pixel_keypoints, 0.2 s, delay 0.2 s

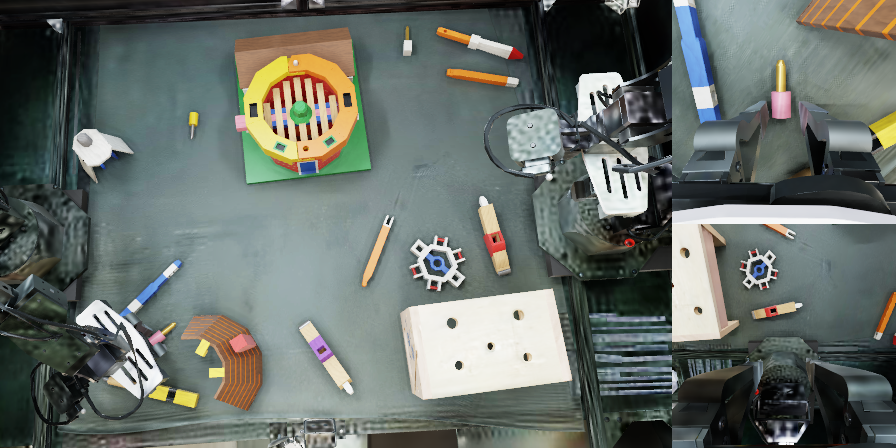R 282 -60 651, -4 22 97, -6 -97 22, 39. L -289 186 859, 5 18 98, 68 71 -17, 25. Camera 901, 0 -23 -97

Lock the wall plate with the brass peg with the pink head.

R781372509734465507726391508 L283680489322682493314669488
